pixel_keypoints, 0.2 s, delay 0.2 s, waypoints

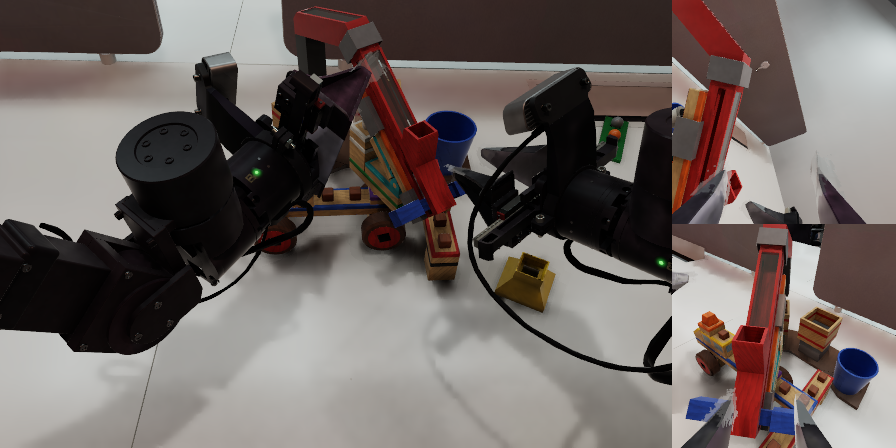R 132 -52 526, -61 -37 71, 77 -50 40, 37. L 13 -105 486, 60 -66 46, 22 -41 -88, 55. Camera 533, 2 -68 -74

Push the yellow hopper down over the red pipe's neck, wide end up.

R829460476667470478705412499 L447501379553288395533415427
